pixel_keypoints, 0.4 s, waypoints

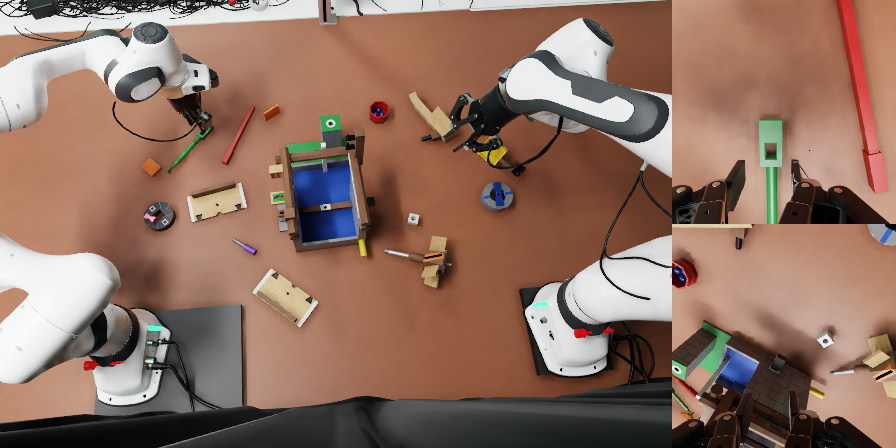R 263 -185 1026, -48 37 79, 55 83 -5, 35. L -392 -280 1302, 0 36 93, 82 53 -21, 42. Camera 1171, -1 -35 -94

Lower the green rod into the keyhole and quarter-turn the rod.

R657332500611364500623390500 L352324519371368518358355517
